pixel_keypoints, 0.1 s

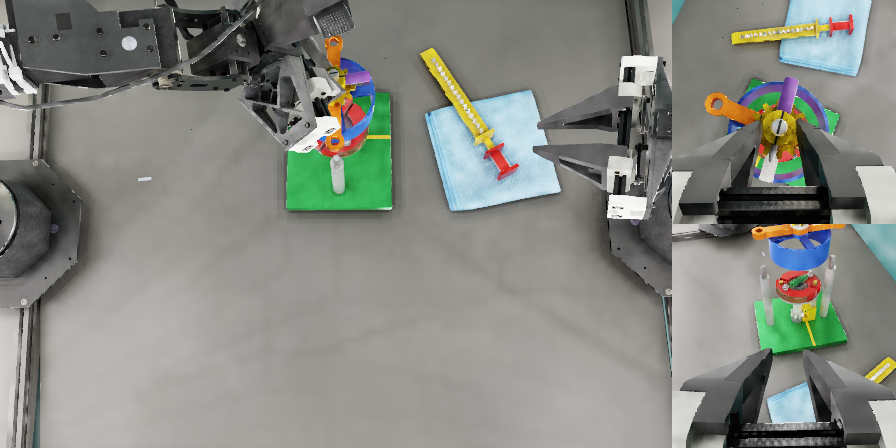R 218 -89 601, -91 -8 41, 17 -97 19, 19. L -4 -150 606, 61 -9 79, 39 90 -20, 23. Camera 805, -3 -20 -98

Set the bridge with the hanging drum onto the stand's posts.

R845375500710400499714341501 L411265502499298505492274498
